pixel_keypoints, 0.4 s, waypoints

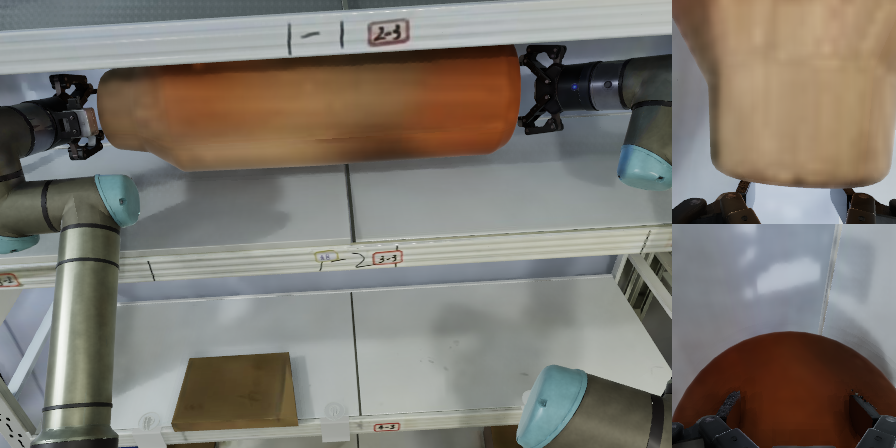R 309 -238 986, -63 -12 77, 5 98 19, 88. L -420 -205 976, 22 -34 92, 9 94 33, 63. Camera 1032, -5 -79 -61

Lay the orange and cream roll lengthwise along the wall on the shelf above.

R732296515670258515670347513 L236342518285365516275291517
